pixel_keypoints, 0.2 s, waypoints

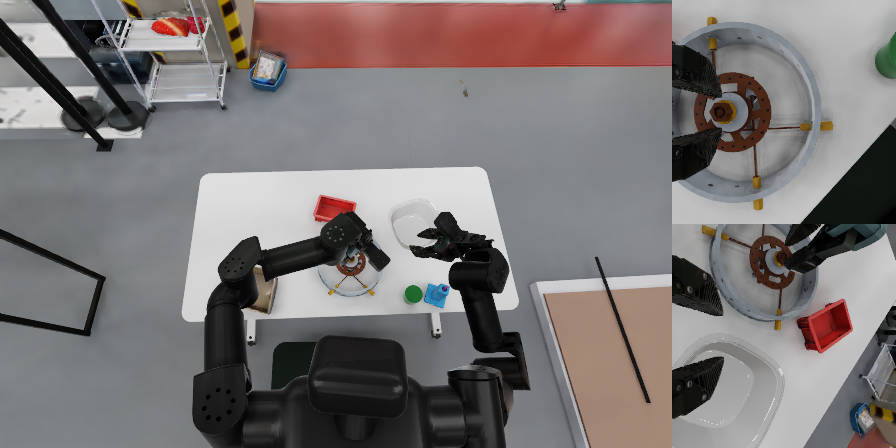R 263 58 1143, -51 -6 86, 63 -70 33, 45. L 53 113 1189, -2 41 91, -73 62 -29, 35. Camera 1227, 2 -41 -91

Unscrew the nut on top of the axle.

R607532500574535501583518499 L517532507511556508520544505
